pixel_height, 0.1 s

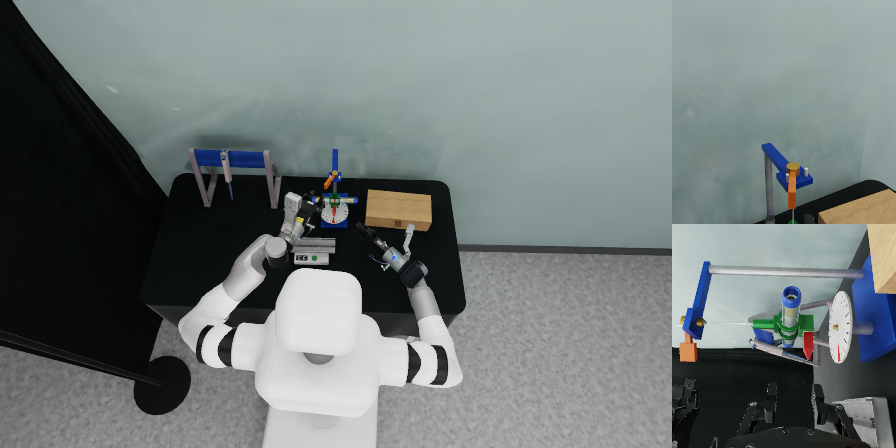R 100 1187 656, -70 0 71, 0 100 0, 34. L -51 1008 674, 42 14 90, 91 -1 -42, 29. Camera 1333, 1 87 49, 100 -1 0

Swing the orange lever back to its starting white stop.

R360229146500500500501 L308200326500506501501
